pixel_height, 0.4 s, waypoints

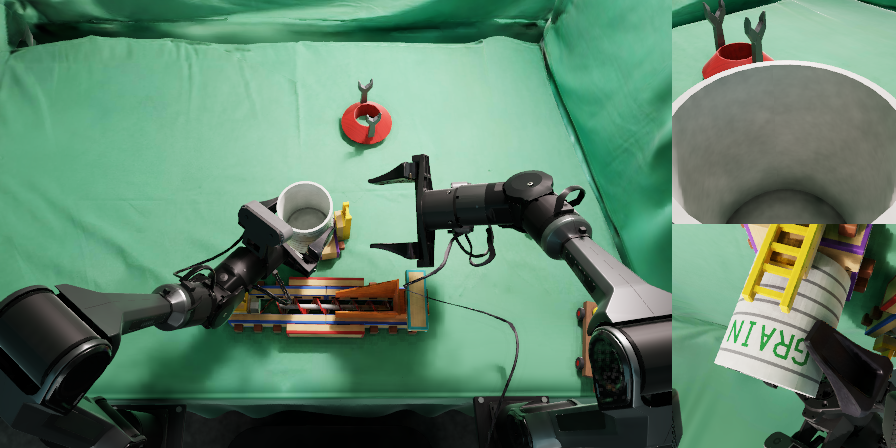R 75 695 307, -85 50 15, 3 32 -95, 90. L -41 752 324, 60 27 75, 78 -1 -62, 88. Camera 851, 1 92 38, 100 -1 0

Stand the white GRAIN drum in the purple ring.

R379213155500500500499 L305217096499500500459
